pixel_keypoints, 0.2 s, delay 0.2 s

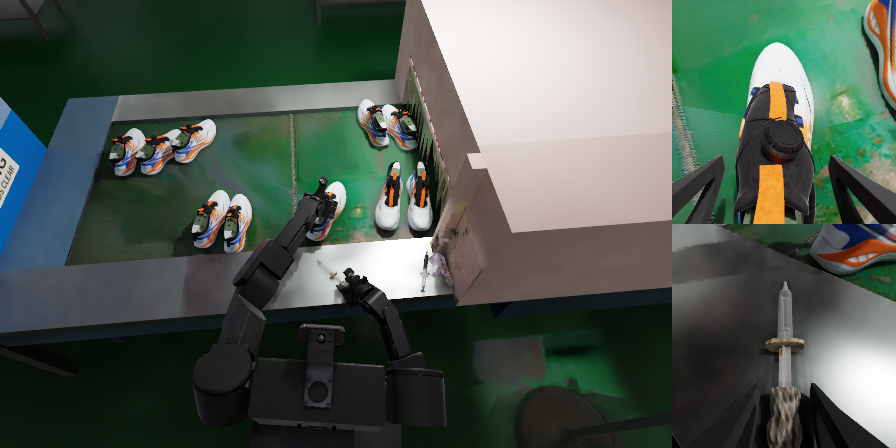R 24 209 1357, -58 -21 79, 73 -57 38, 38. L -47 -73 1458, 24 -11 97, 93 31 -19, 80. Camera 1274, 0 -54 -84

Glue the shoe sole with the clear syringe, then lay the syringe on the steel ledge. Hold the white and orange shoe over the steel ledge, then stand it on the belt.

R531606503504597503518578505 L477476505500481504473467506
